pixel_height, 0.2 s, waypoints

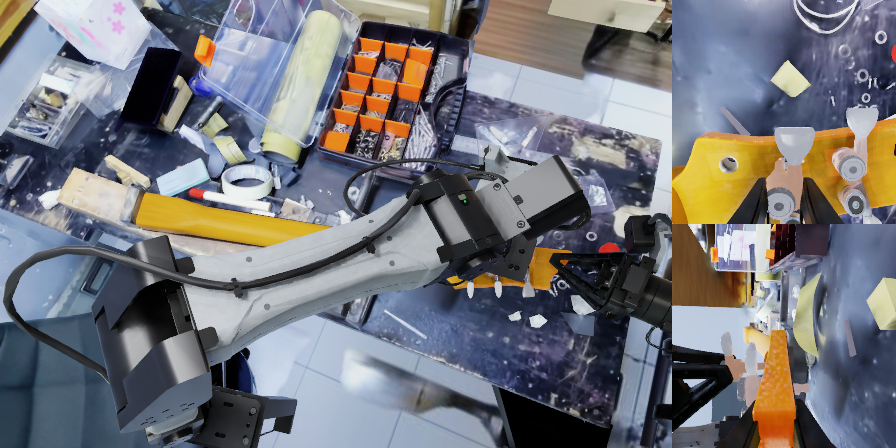R 234 621 168, -84 19 51, 22 98 0, 15. L 143 590 189, 33 91 26, 89 -21 -40, 18. Camera 721, -9 93 35, 100 10 0

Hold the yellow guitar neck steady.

R562263100500500500491 L496244123500500500488
